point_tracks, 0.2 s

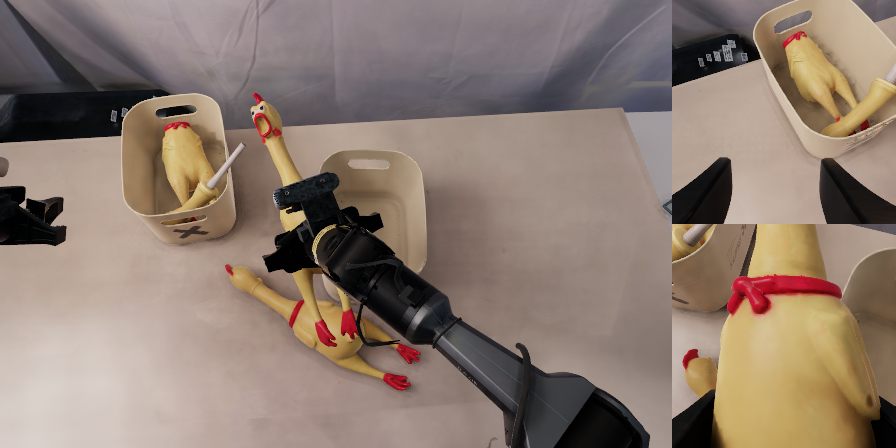R -34 13 751, -25 -13 96, 92 -35 20, 69. L -398 -31 687, 13 -31 94, 96 28 -4, 48. Camera 905, 0 -44 -90
0: (333.2, 247.0, 0.636)
1: (284.0, 244.1, 0.742)
2: (340.6, 222.3, 0.760)
10: (-37.3, 230.0, 0.574)
11: (59.5, 207.6, 0.686)
12: (11.3, 193.6, 0.689)

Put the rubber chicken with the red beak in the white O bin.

0: (349.9, 225.1, 0.636)
1: (311.6, 210.9, 0.744)
2: (342.8, 201.6, 0.753)
10: (-37.3, 230.0, 0.574)
11: (59.8, 207.8, 0.686)
12: (11.0, 193.6, 0.689)
